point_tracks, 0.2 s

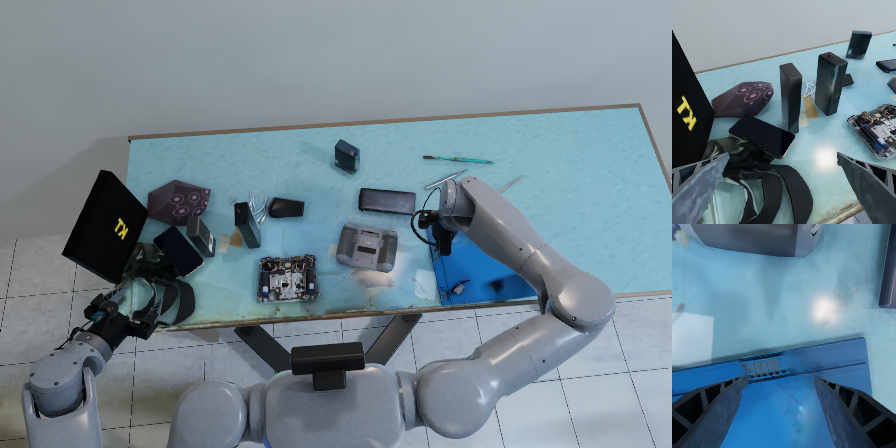R 268 43 1241, -4 37 93, 8 -92 38, 48. L -425 162 1029, 24 -51 83, 95 29 -9, 83. Camera 1219, -1 -38 -93
0: (448.7, 223.0, 1.130)
1: (436.8, 252.0, 1.229)
2: (436.8, 228.2, 1.254)
10: (108.1, 335.6, 0.930)
11: (164.4, 304.4, 1.024)
12: (121.9, 290.2, 1.034)

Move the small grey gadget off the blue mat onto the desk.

0: (460.7, 245.6, 1.106)
1: (448.8, 273.7, 1.204)
2: (448.7, 248.8, 1.230)
